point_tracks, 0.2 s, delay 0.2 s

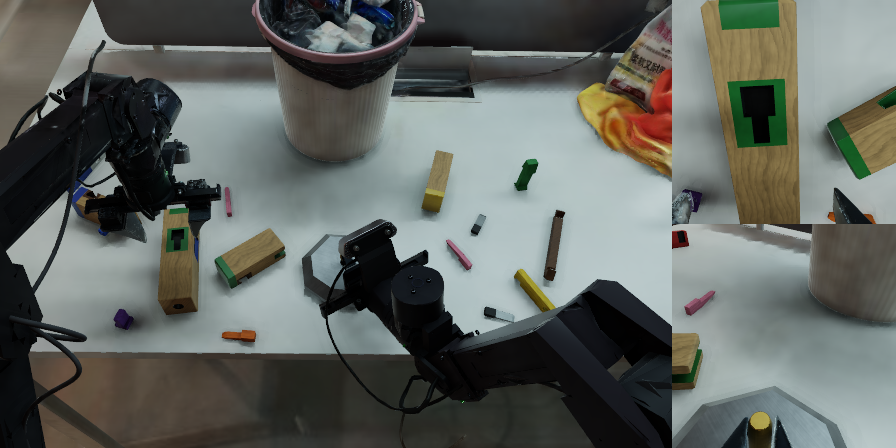R 18 43 767, -49 -52 70, 86 -40 31, 11. L -240 14 742, -1 58 82, 99 -10 9, 67. Camera 716, 2 -58 -81
0: (394.1, 303.7, 0.683)
1: (339.2, 257.2, 0.762)
2: (357.3, 248.4, 0.772)
10: (144.7, 179.6, 0.644)
11: (199.6, 230.5, 0.746)
12: (137.7, 236.8, 0.738)

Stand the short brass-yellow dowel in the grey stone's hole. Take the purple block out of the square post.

0: (394.2, 303.7, 0.683)
1: (342.5, 255.6, 0.764)
2: (354.0, 250.0, 0.770)
10: (143.7, 180.6, 0.641)
11: (198.6, 232.6, 0.742)
12: (135.5, 238.9, 0.734)
